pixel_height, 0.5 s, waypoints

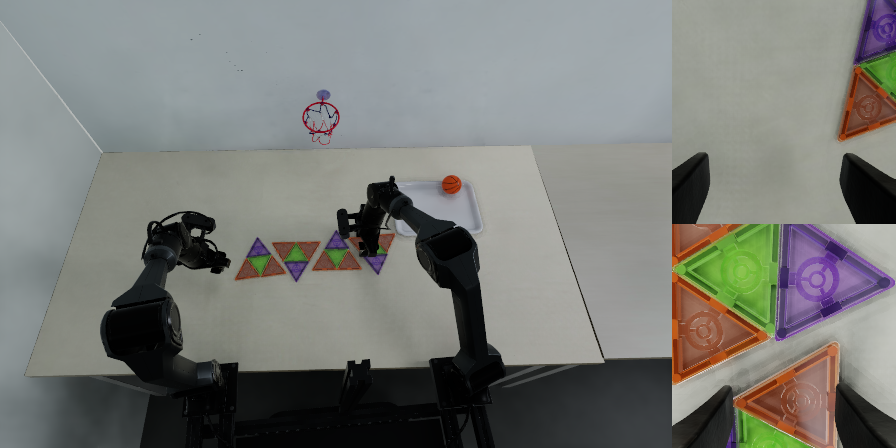R 92 1007 503, -15 98 -12, -10 11 99, 59. L -317 938 409, 4 98 17, 98 0 -21, 76. Camera 1024, 2 87 49, 100 -2 0

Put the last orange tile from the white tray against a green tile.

R362243019501499501515 L206263086500501500501
